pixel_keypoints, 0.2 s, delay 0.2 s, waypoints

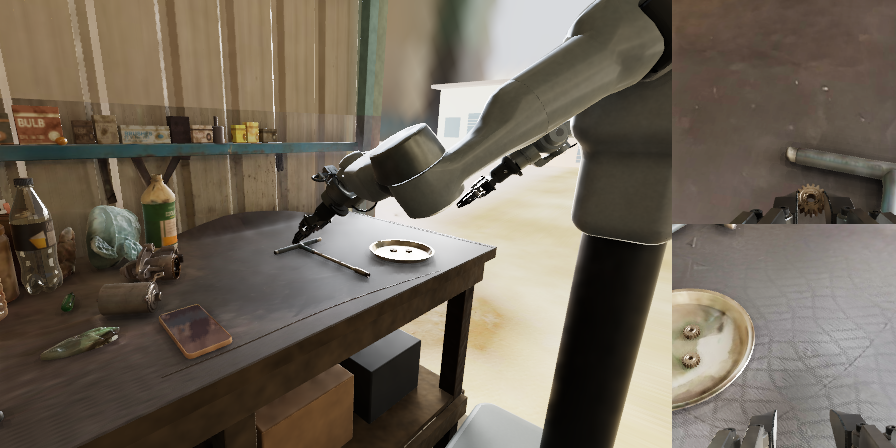R 392 -62 1114, -71 62 33, 22 -25 94, 37. L -110 46 996, -61 57 55, 54 -21 81, 19. Camera 355, 1 -97 -26

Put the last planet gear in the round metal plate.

R656433501624473496622468504 L486486501463522493459525509
